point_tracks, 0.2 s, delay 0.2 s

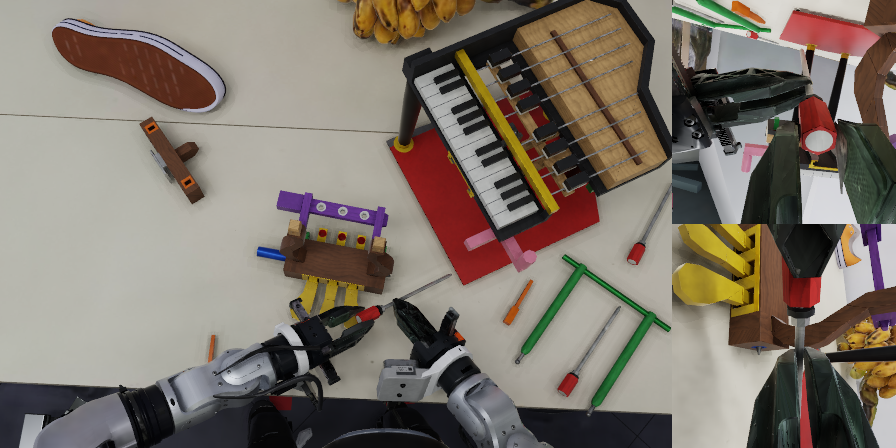R 81 106 858, -54 -62 57, 10 -72 -69, 4. L 35 116 839, 84 -34 42, -51 -74 43, 18. Camera 933, 0 -31 -95
0: (460.3, 377.6, 0.790)
1: (397.9, 313.0, 0.867)
2: (401.1, 301.2, 0.850)
10: (279.5, 357.6, 0.788)
11: (355.6, 305.1, 0.847)
12: (371.9, 329.5, 0.831)

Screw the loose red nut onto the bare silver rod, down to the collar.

0: (462.1, 376.9, 0.792)
1: (401.0, 311.5, 0.868)
2: (403.7, 301.5, 0.854)
10: (279.1, 356.6, 0.789)
11: (351.9, 299.3, 0.852)
12: (374.9, 333.8, 0.828)
